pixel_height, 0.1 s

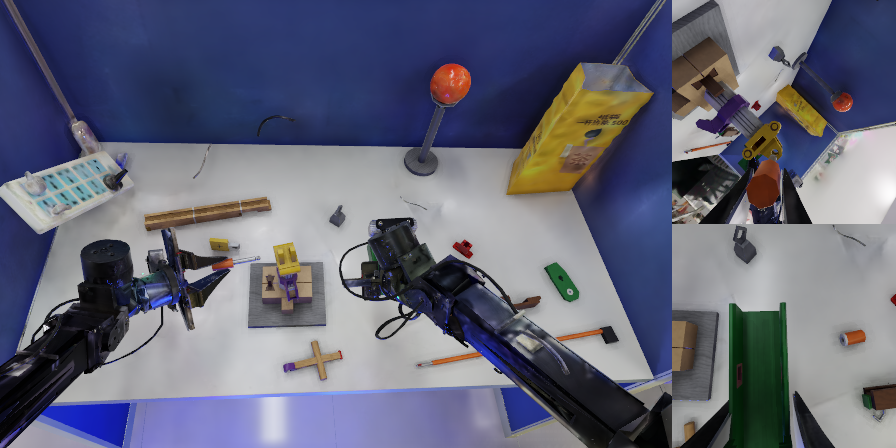R 144 707 355, -6 85 52, 99 0 12, 34. L -134 690 353, 75 36 56, -18 -71 68, 16. Camera 853, 7 84 54, 100 -8 0

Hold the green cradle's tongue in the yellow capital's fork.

R366262179498498499489 L221266163500500500486
